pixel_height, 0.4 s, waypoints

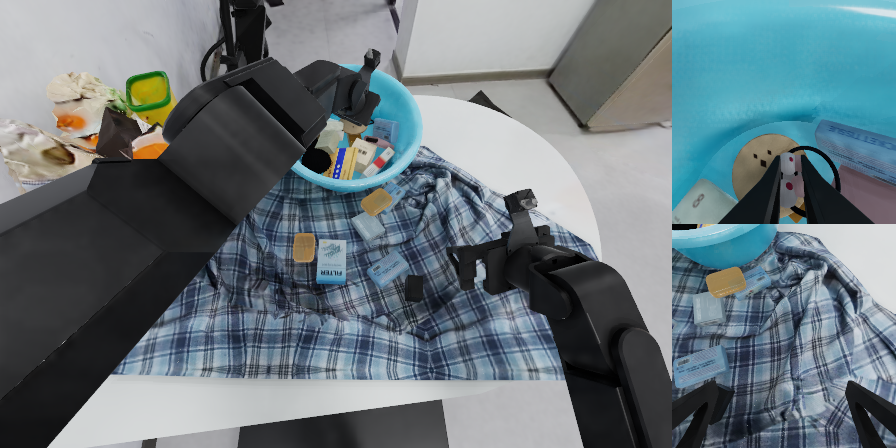R 237 443 214, -19 71 68, 96 0 27, 99. L 62 481 570, 31 82 48, 84 0 -55, 15. Base. Camera 569, 0 87 50, 100 0 0

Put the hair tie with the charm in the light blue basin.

R479245126 L359117083500499499497 B500500500
